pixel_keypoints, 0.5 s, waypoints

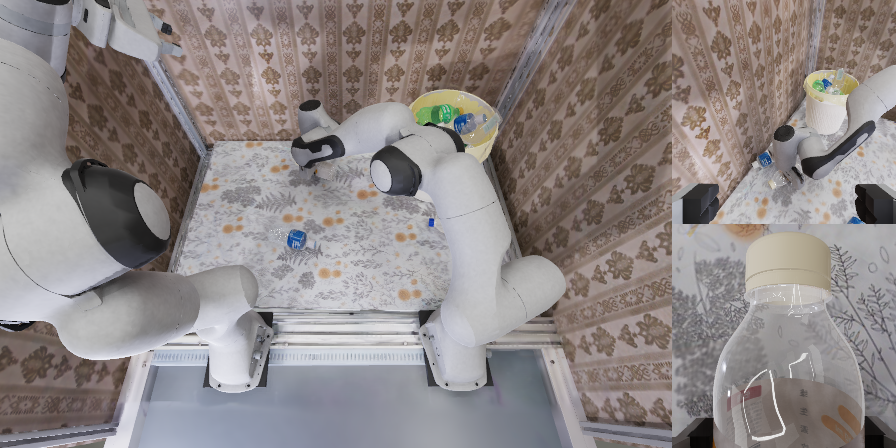R -73 -220 1185, 3 52 85, 41 -79 46, 65. L -342 -383 633, 68 2 73, 47 76 -45, 77. Camera 952, -3 -49 -87

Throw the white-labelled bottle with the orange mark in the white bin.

R478382501477425506485405500 L264177500341243498331207502
